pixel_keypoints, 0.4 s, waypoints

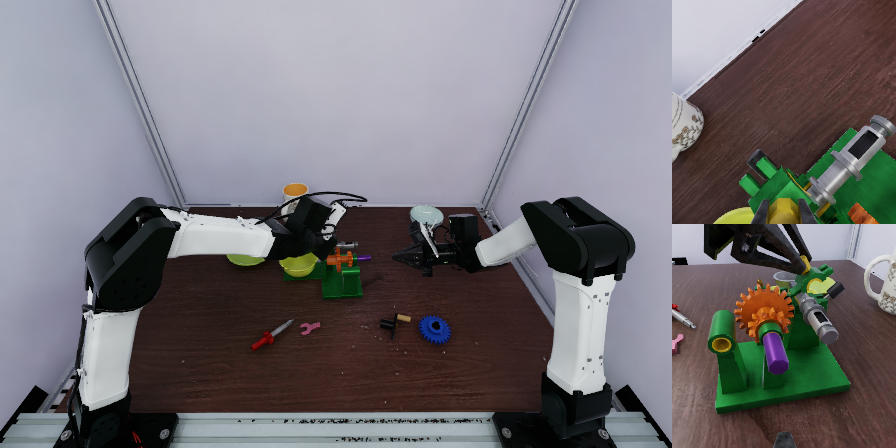R 163 89 791, -97 8 22, 12 -62 77, 0. L -26 32 797, 30 -4 95, 76 62 -21, 15. Camera 665, 1 -77 -63

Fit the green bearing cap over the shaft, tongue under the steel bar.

R606545500560553500560545500 L474526504493522506488515502
